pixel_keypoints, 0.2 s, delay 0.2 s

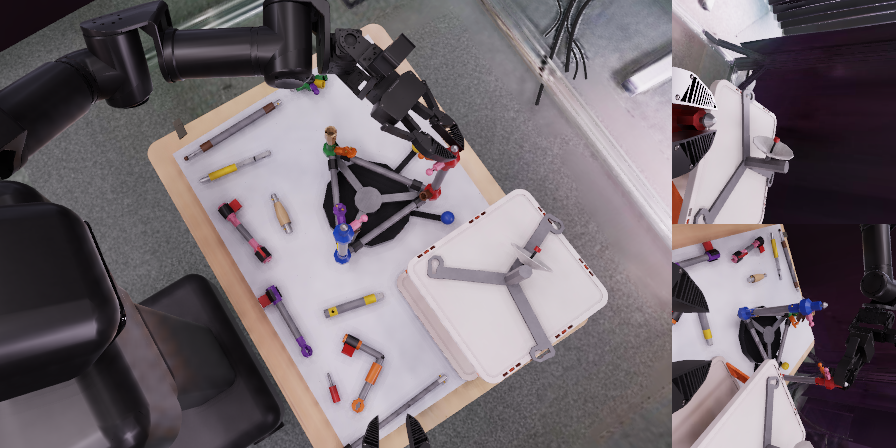R 80 283 784, -3 -74 67, 100 -4 1, 39. L 188 -120 905, 74 66 9, -64 74 -20, 17. Camera 1102, 0 -25 -97

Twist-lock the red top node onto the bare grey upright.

R566898500533800500578798500 L561316500606407499623374502
